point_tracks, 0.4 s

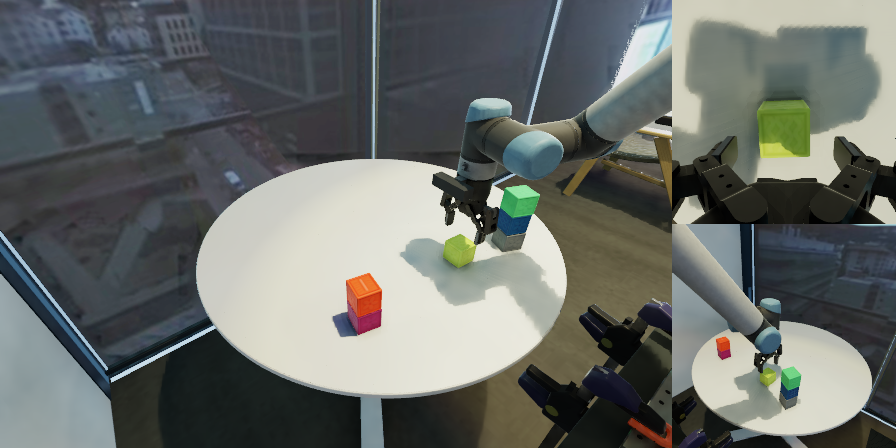R 306 18 793, 5 82 57, -47 -48 74, 85. Camera 569, -5 -82 -57
0: (472.5, 187.5, 0.724)
1: (480.5, 243.0, 0.754)
2: (447.5, 221.1, 0.832)

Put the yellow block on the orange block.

0: (468.1, 205.4, 0.750)
1: (476.6, 258.1, 0.781)
2: (443.7, 236.0, 0.857)
